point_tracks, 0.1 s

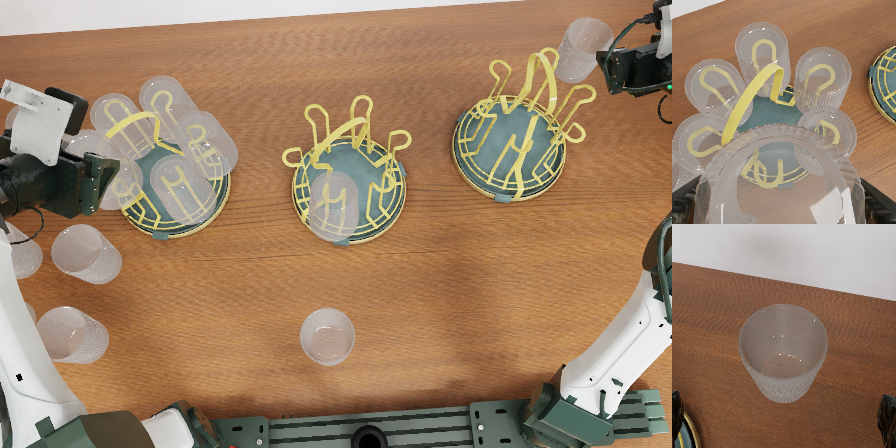R 460 -274 881, -24 -57 79, 95 -28 9, 93. L -302 -80 683, 25 -35 90, 93 34 -13, 68. Camera 903, -2 -34 -94
0: (685.1, 77.1, 0.787)
1: (596.4, 58.7, 0.876)
2: (661.6, 40.3, 0.886)
10: (11.2, 186.8, 0.575)
11: (119.4, 170.0, 0.677)
12: (55.8, 146.4, 0.688)

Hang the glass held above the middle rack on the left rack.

0: (673.8, 84.6, 0.812)
1: (588.0, 68.3, 0.903)
2: (651.4, 50.7, 0.914)
10: (9.7, 193.1, 0.585)
11: (103.2, 171.1, 0.689)
12: (70.1, 157.9, 0.696)
